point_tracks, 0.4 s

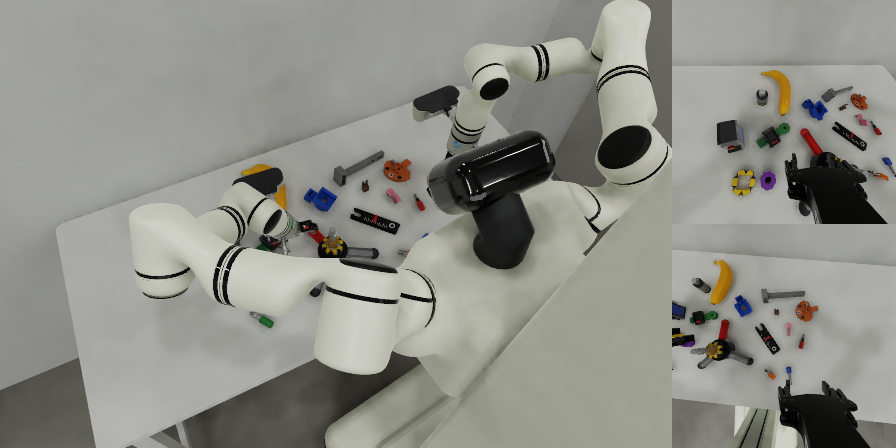R 245 -84 1075, -3 51 86, 87 -41 28, 61. L -86 22 1091, 14 14 98, 95 -30 -9, 59. Camera 1035, 0 -56 -83
0: (458.9, 152.1, 0.972)
1: (430.9, 193.8, 1.064)
2: (460.2, 179.6, 1.086)
10: (285.4, 226.9, 0.974)
11: (314.7, 228.7, 1.088)
12: (282.0, 239.0, 1.095)

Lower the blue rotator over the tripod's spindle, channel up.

0: (459.0, 152.1, 0.972)
1: (430.9, 193.8, 1.064)
2: (460.2, 179.6, 1.086)
10: (300.0, 211.2, 1.005)
11: (324.0, 219.4, 1.121)
12: (290.6, 219.1, 1.126)
